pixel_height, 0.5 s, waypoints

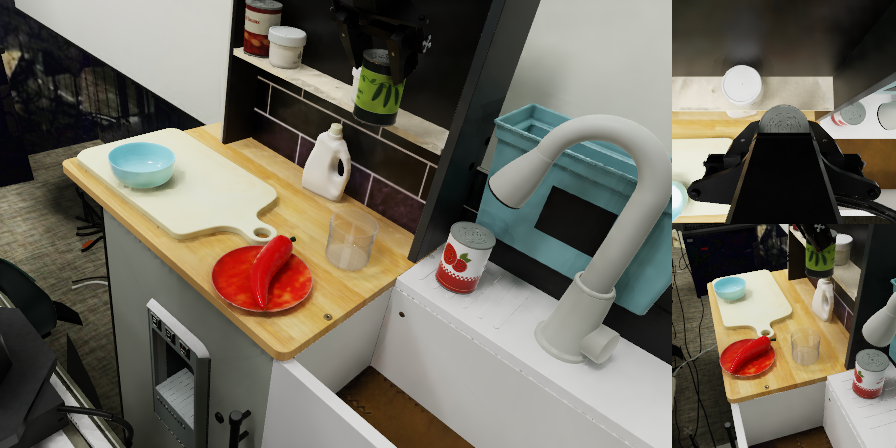R 63 128 465, 33 87 36, 75 -1 -67, 43. Camera 331, 9 56 83, 99 -16 0

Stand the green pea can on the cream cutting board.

R274117118501483500488
